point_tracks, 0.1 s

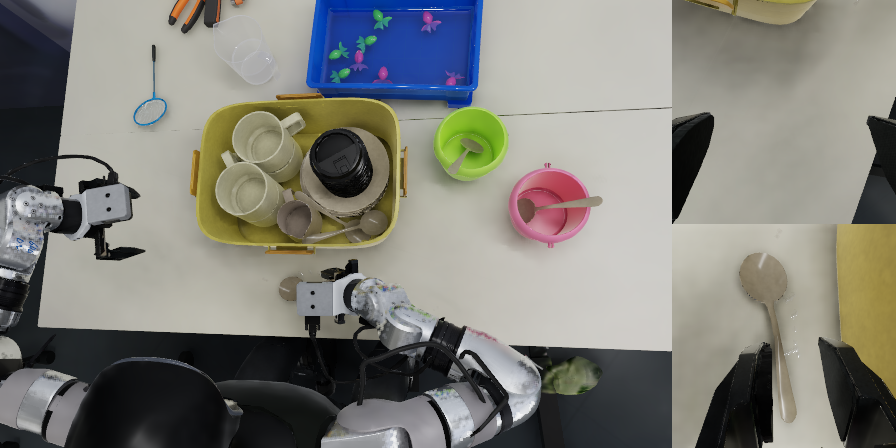R -18 101 812, -49 -4 87, -4 -100 -6, 31. L -313 0 760, 51 9 86, 18 96 -21, 83. Camera 874, -18 -16 -97
0: (363.9, 296.6, 0.707)
1: (325.9, 299.6, 0.813)
2: (324.6, 269.6, 0.810)
10: (59.6, 215.6, 0.658)
11: (139.0, 256.0, 0.749)
12: (133.0, 192.9, 0.771)

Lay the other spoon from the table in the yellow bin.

0: (365.1, 299.7, 0.717)
1: (327.9, 302.5, 0.824)
2: (327.9, 272.1, 0.822)
10: (59.6, 215.8, 0.658)
11: (139.0, 256.1, 0.749)
12: (133.0, 192.9, 0.771)
